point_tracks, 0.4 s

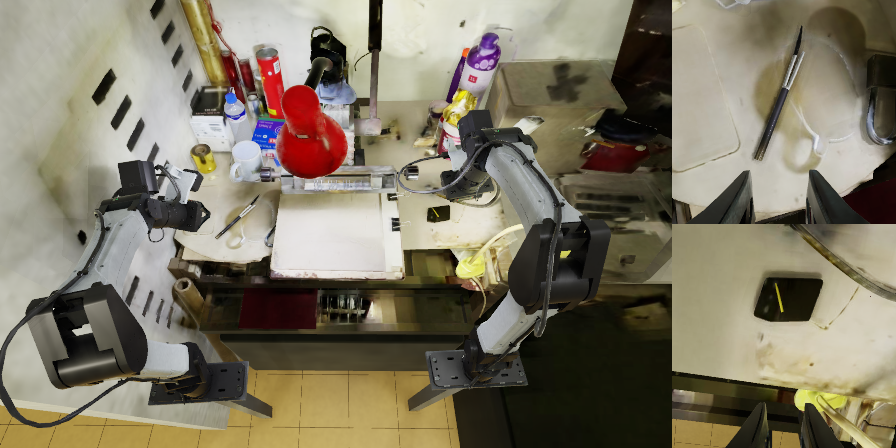R 289 -67 855, 3 30 95, 98 -18 2, 18. L -326 -26 853, 25 -4 97, 95 18 -23, 28. Camera 855, -2 -53 -85
0: (472.6, 174.7, 0.740)
1: (448.0, 197.6, 0.854)
2: (463.6, 194.8, 0.855)
10: (165.0, 214.0, 0.736)
11: (209.3, 215.1, 0.847)
12: (191.9, 211.6, 0.858)

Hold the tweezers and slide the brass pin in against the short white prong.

0: (464.7, 174.9, 0.802)
1: (444.2, 200.4, 0.911)
2: (458.0, 196.8, 0.914)
10: (176.8, 214.7, 0.795)
11: (221.1, 211.4, 0.897)
12: (206.2, 205.3, 0.912)
